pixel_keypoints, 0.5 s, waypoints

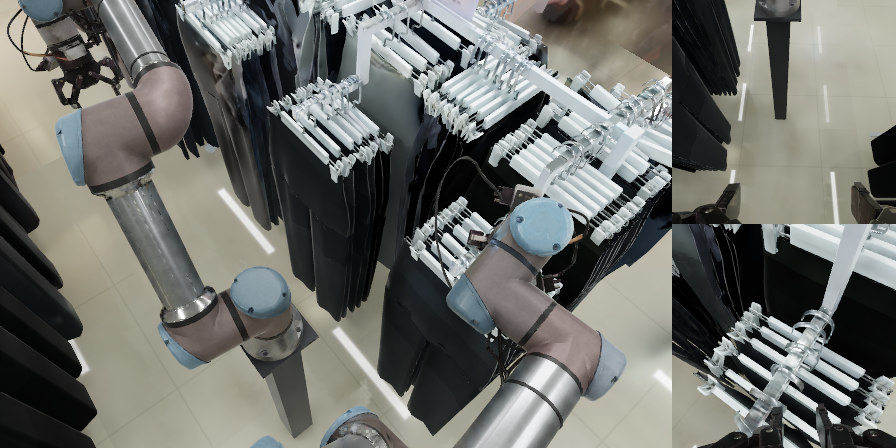R 306 52 962, 12 17 98, 96 24 -16, 30. L -571 -283 1259, 26 78 57, -78 52 -35, 88. Camera 2127, 0 -55 -84

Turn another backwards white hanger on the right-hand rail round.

R632478542633497532648521519 L243259500248344499290313501
